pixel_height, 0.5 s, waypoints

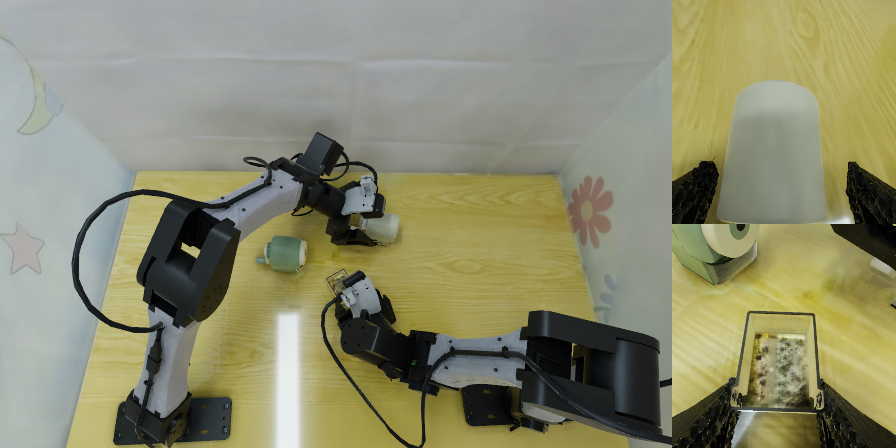R 25 789 199, -41 58 71, 86 -2 51, 46. L 78 759 339, 78 60 -18, -20 -3 -98, 78. Camera 807, 0 91 41, 100 0 0

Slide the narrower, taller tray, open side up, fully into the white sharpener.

R370289061492486496456 L375226047500500499501
